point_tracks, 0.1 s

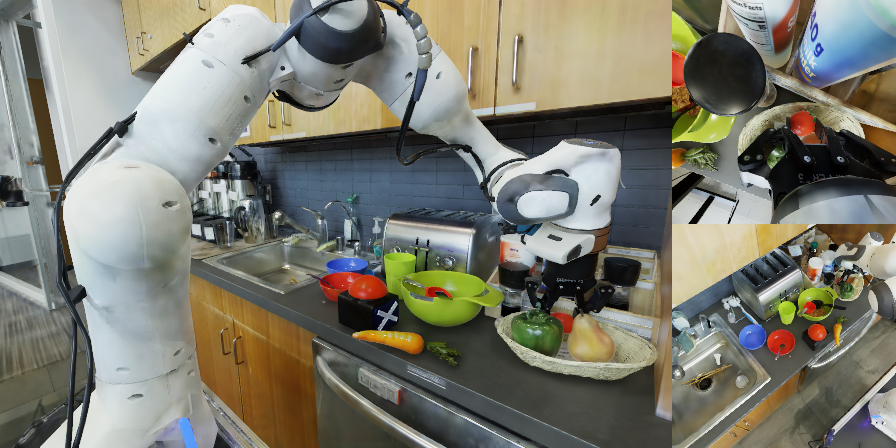R 436 187 632, 14 91 40, 94 1 -35, 45. Camera 382, -4 -98 -19
0: (569.4, 267.6, 0.585)
1: (541.3, 318.6, 0.644)
2: (580.5, 322.2, 0.621)

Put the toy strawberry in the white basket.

0: (569.5, 267.4, 0.585)
1: (553.5, 319.6, 0.637)
2: (568.1, 320.9, 0.628)
